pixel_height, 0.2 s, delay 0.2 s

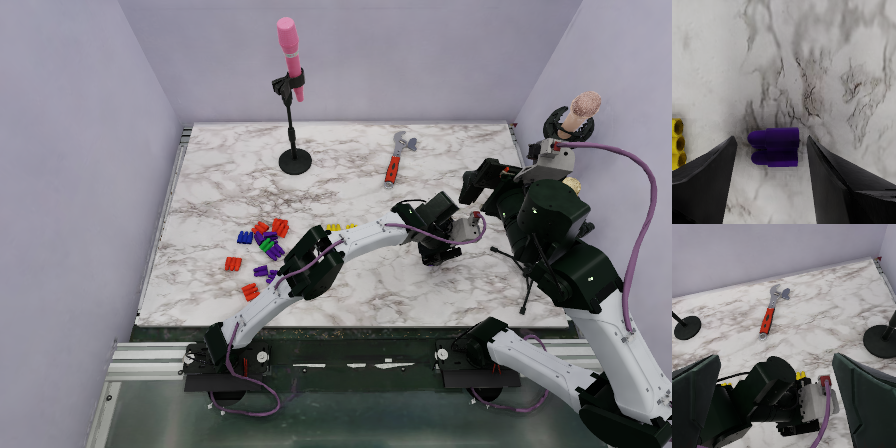R 291 544 420, 3 15 99, 98 18 -6, 87. L 284 911 442, 65 76 2, 3 1 -100, 52. Camera 947, 0 86 51, 100 0 0

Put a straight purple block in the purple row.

R491178403500500500500 L421249070503506508518
